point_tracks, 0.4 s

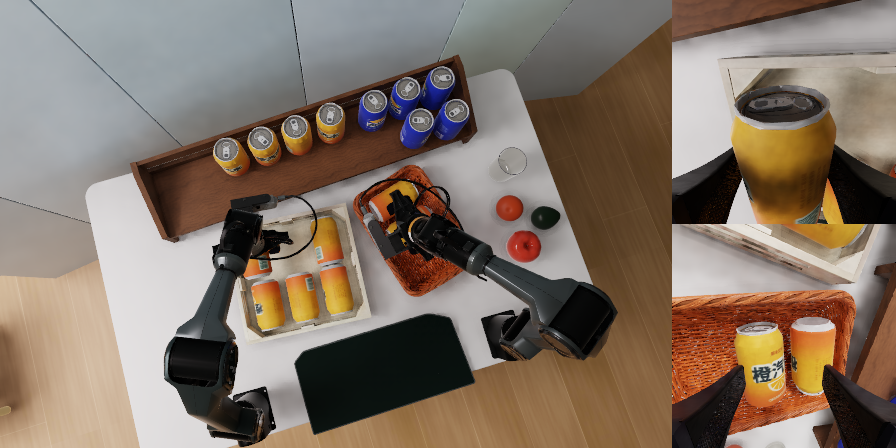R 151 0 1040, -12 -6 99, -47 -87 -11, 72. L -190 64 1063, -9 30 95, 97 -19 15, 66. Camera 1152, 0 -15 -99
0: (418.2, 227.4, 0.921)
1: (411.7, 241.4, 1.045)
2: (393.2, 206.1, 1.035)
10: (249.4, 237.2, 0.949)
11: (272.3, 247.9, 1.069)
12: (235.5, 255.2, 1.056)

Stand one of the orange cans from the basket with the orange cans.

0: (425.2, 230.4, 0.931)
1: (424.8, 246.5, 1.051)
2: (404.6, 212.3, 1.050)
10: (249.6, 237.3, 0.949)
11: (263.7, 249.7, 1.066)
12: (244.6, 253.5, 1.060)
